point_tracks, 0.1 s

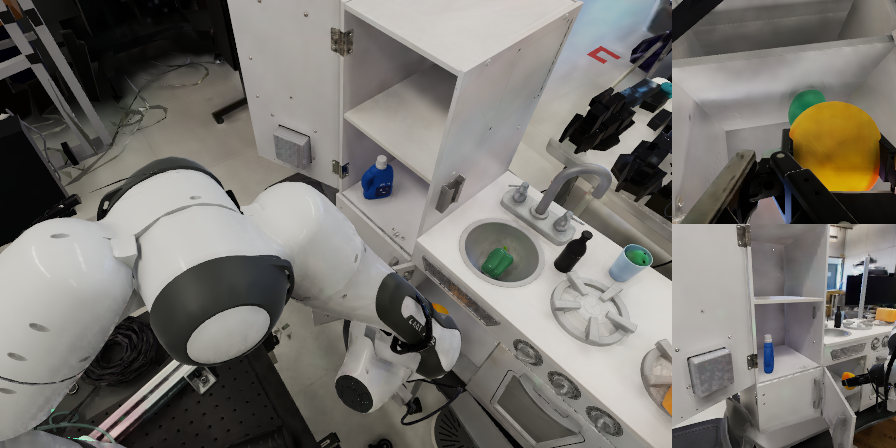R 212 210 954, 54 -16 83, -68 -67 31, 57. Camera 987, 0 -60 -80
0: (411.1, 340.4, 0.854)
1: (445.7, 332.6, 0.942)
2: (419.6, 306.9, 0.966)

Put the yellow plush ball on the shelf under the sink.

0: (422.7, 343.5, 0.879)
1: (452.1, 329.8, 0.967)
2: (440.5, 317.2, 0.979)
